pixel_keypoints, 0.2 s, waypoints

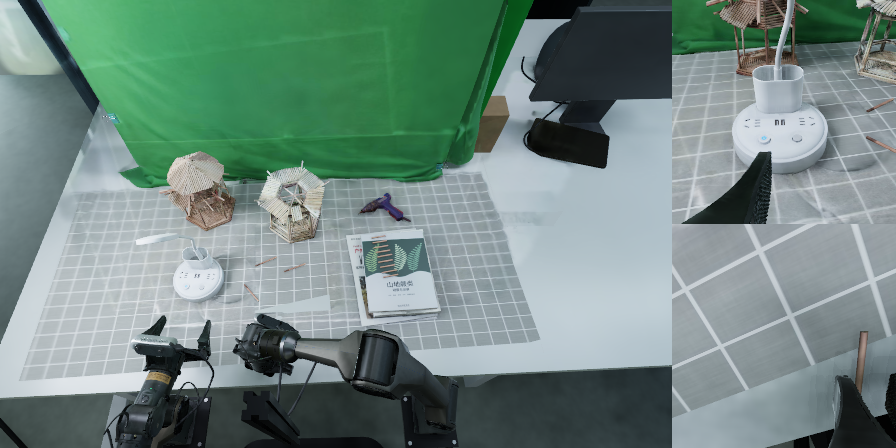R -175 349 949, -6 52 85, 94 32 -13, 21. L -351 233 892, 8 -65 75, 100 10 -2, 100. Camera 1025, 2 -54 -84

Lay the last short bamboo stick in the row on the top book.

R425692521422704519440714517 L329722500
